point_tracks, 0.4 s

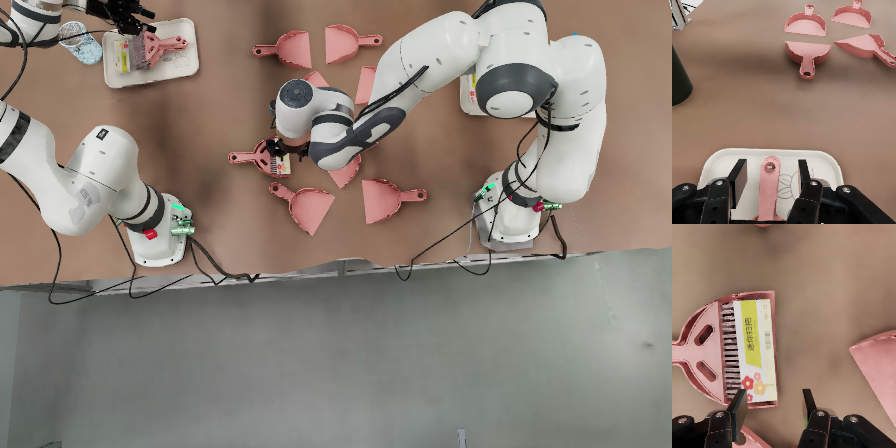R -134 -198 1161, -14 22 97, 99 -3 15, 51. L -558 -611 1180, 74 3 67, 19 95 -25, 48. Camera 1161, -1 -22 -98
0: (292.3, 140.3, 1.045)
1: (278.9, 157.5, 1.156)
2: (302.9, 157.5, 1.166)
10: (106.3, 6.0, 1.099)
11: (152.2, 31.5, 1.172)
12: (150.6, 13.0, 1.189)

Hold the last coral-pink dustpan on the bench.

0: (292.4, 140.3, 1.045)
1: (279.1, 157.5, 1.155)
2: (303.0, 157.6, 1.166)
10: (135.8, 24.9, 1.119)
11: (175.4, 56.1, 1.185)
12: (177.2, 40.8, 1.215)
